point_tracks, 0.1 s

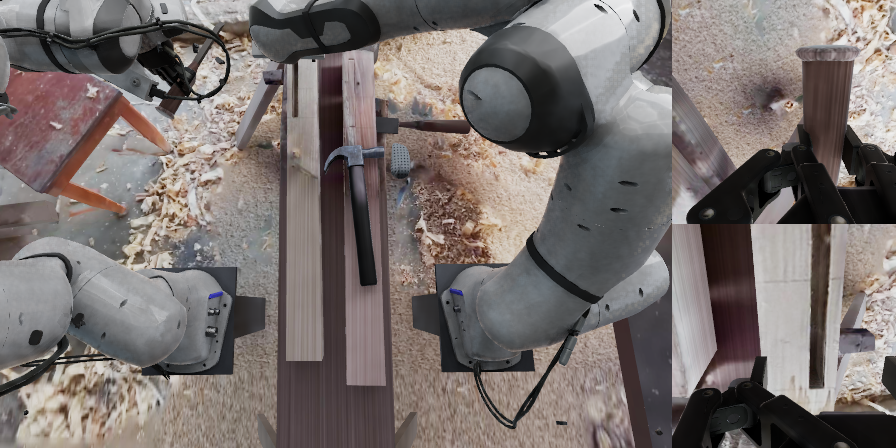R -97 -377 864, -2 16 99, -100 -2 -1, 89. L -332 -293 812, 1 20 98, -88 -46 11, 29. Camera 888, -1 -21 -98
0: (287.8, 22.2, 0.746)
1: (317.5, 58.8, 0.865)
2: (269.5, 57.7, 0.863)
10: (153.1, 50.4, 0.694)
11: (170.7, 82.0, 0.814)
12: (190.0, 91.8, 0.809)

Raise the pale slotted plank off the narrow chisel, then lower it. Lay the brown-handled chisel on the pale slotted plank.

0: (291.2, 22.8, 0.728)
1: (322.9, 60.7, 0.845)
2: (274.1, 63.4, 0.846)
10: (153.1, 50.5, 0.694)
11: (176.3, 84.9, 0.813)
12: (184.3, 89.0, 0.811)
